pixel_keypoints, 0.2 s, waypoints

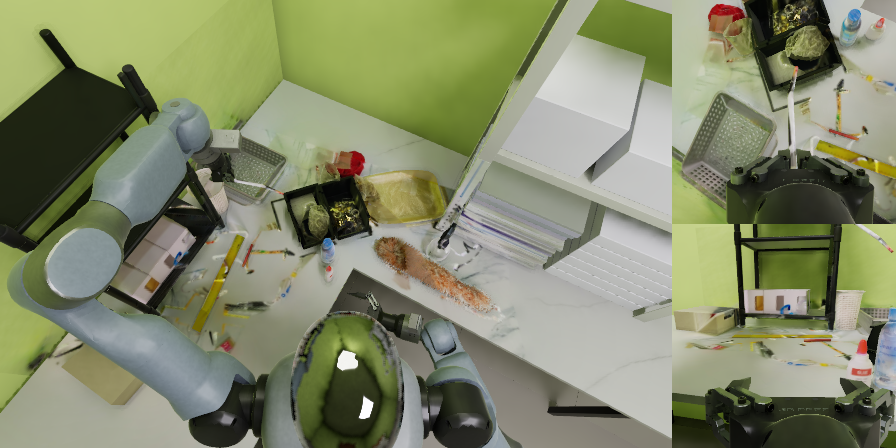R 18 263 1143, -93 -19 30, 31 -85 43, 103. L -283 -122 1019, 5 24 97, 0 97 -24, 9. Camera 1211, 1 -44 -90

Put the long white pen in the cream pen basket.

R543643500500656500512600500 L376379517383415514385405513
